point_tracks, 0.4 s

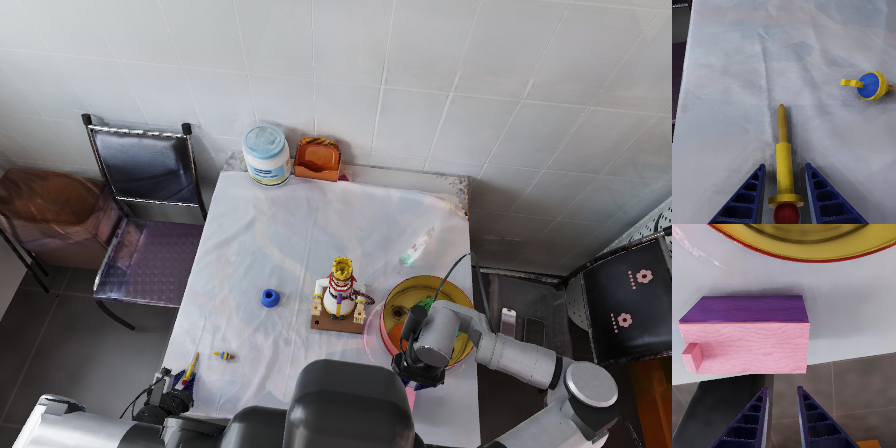R 187 404 1048, -7 62 78, 96 25 -11, 23. L -417 425 1186, 21 -42 88, 96 25 -11, 31. Camera 1264, 2 -49 -87
0: (421.9, 369.0, 0.954)
1: (402.3, 383.3, 1.050)
2: (419.2, 388.4, 1.045)
10: (164.1, 408.5, 1.080)
11: (196.8, 376.7, 1.183)
12: (180.3, 371.5, 1.189)

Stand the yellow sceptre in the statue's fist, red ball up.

0: (421.9, 369.1, 0.954)
1: (402.1, 383.3, 1.050)
2: (419.4, 388.5, 1.045)
10: (164.4, 406.6, 1.077)
11: (196.8, 376.8, 1.183)
12: (180.9, 371.9, 1.189)
